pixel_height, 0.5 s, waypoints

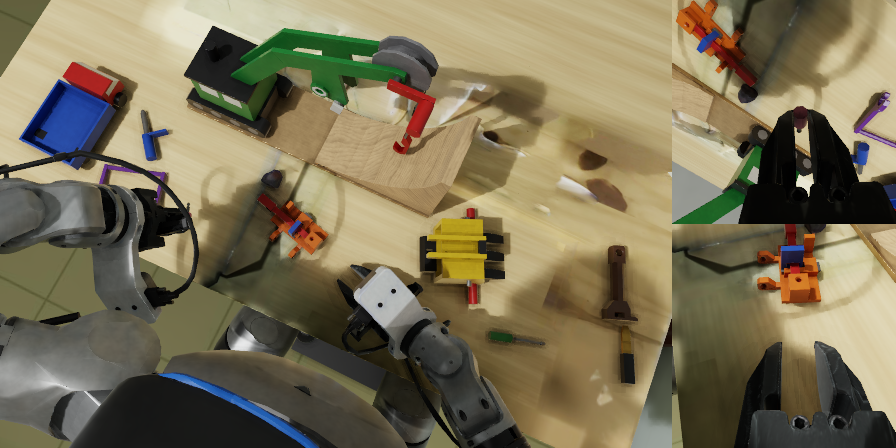R 19 681 76, -62 49 61, 70 -1 71, 22. L -184 613 134, 32 93 18, -93 34 -12, 9. Camera 712, 0 98 21, 100 0 0

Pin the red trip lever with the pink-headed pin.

R351273040504500502499 L205221101479467472491
